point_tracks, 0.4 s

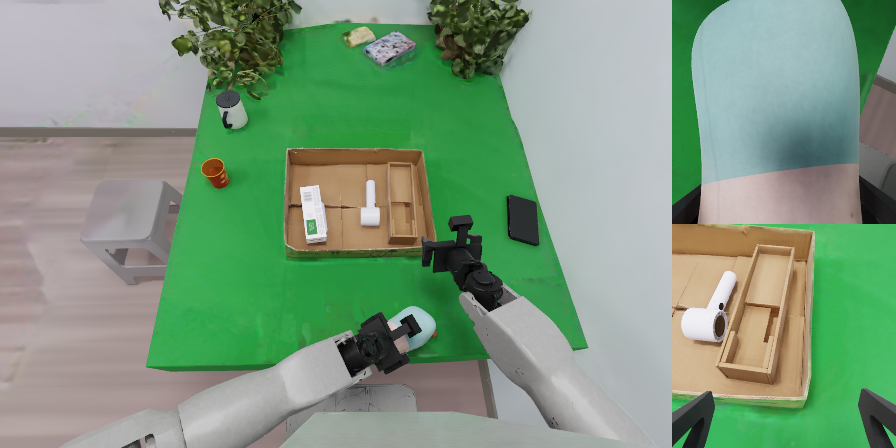R 262 36 820, -9 -47 88, 99 -10 5, 89. L 145 289 840, 51 14 85, 45 80 -40, 81. Base. Head 0 63. Camera 946, 0 -45 -89
0: (462.6, 266.7, 0.715)
1: (420.4, 240.9, 0.818)
2: (463.6, 236.4, 0.823)
10: (373.5, 346.7, 0.738)
11: (403.7, 357.4, 0.819)
12: (383.0, 320.1, 0.860)
base: (0.000, 0.000, 0.000)
head: (0.000, 1.106)

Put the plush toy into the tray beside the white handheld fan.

0: (462.7, 266.7, 0.715)
1: (420.2, 240.9, 0.818)
2: (463.8, 236.4, 0.823)
10: (373.5, 346.7, 0.738)
11: (401.8, 353.9, 0.823)
12: (384.8, 323.3, 0.856)
base: (0.000, 0.000, 0.001)
